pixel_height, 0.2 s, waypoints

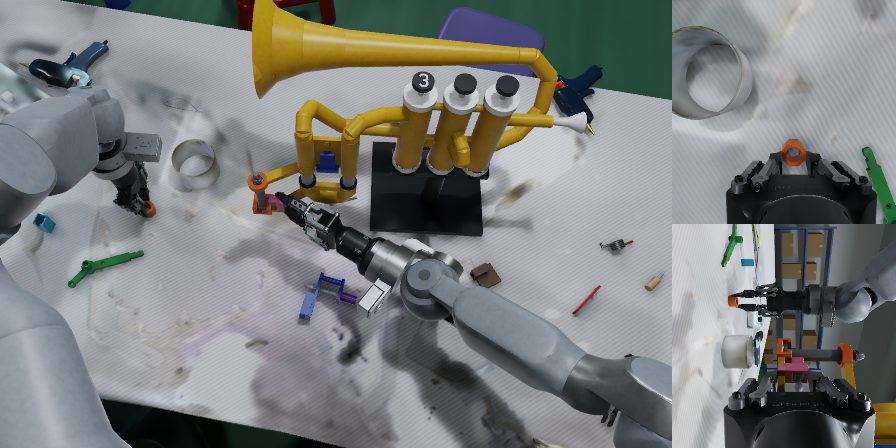R -93 889 449, -84 1 55, -1 -100 0, 35. L -375 1027 508, 0 100 0, -2 0 -100, 28. Camera 1046, 0 91 42, 100 0 0

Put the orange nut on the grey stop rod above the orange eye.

R281201164500500500465 L146208019500500500472
